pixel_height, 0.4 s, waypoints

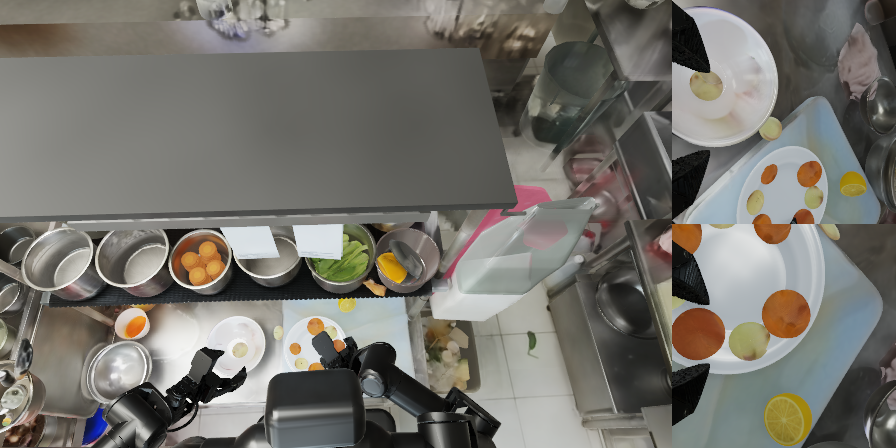R 5 1367 257, -10 85 51, 82 -22 53, 56. L -286 1273 202, 35 77 53, 83 0 -55, 72. Camera 1411, 0 90 45, 100 0 0

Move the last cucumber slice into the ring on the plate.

R337346050500500500504 L235360139500500500501
